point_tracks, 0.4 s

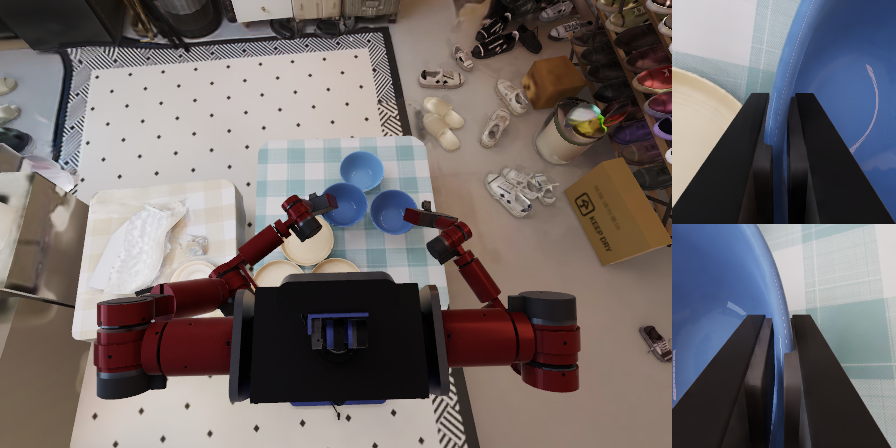R 277 -38 1304, -30 -21 93, 93 13 33, 4. L -47 -49 1304, 29 3 96, 92 -30 -27, 3. Camera 1328, 0 -35 -94
0: (433.0, 220.1, 1.192)
1: (411.5, 212.7, 1.300)
2: (417.3, 213.7, 1.308)
10: (310.7, 207.6, 1.190)
11: (325.7, 209.0, 1.301)
12: (319.7, 211.1, 1.307)

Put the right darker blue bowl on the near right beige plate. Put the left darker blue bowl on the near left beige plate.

0: (433.4, 219.2, 1.187)
1: (412.2, 211.8, 1.295)
2: (417.1, 212.6, 1.302)
10: (307.7, 209.3, 1.187)
11: (323.2, 211.4, 1.298)
12: (318.0, 212.8, 1.304)
